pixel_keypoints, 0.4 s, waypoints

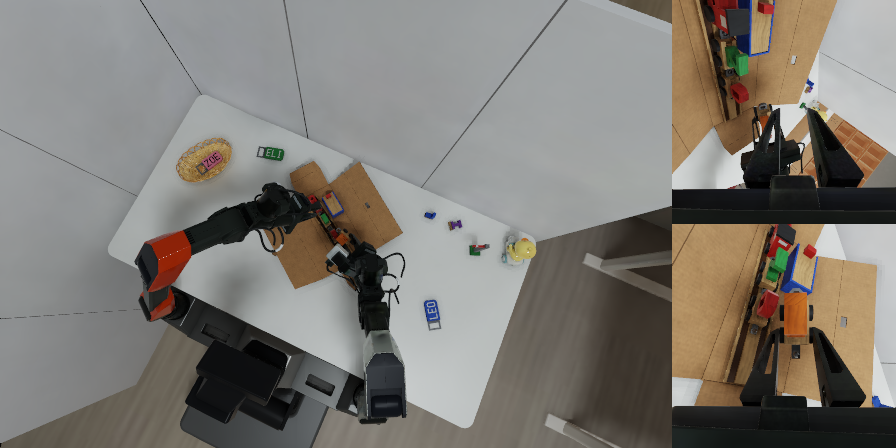R 35 48 1028, -29 -65 70, 64 -67 -36, 29. L -56 -34 970, 72 -10 69, 48 -64 -60, 23. Camera 1103, 0 -20 -98

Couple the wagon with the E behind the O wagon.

R532581509508550509518539528 L443487499484472496475491501
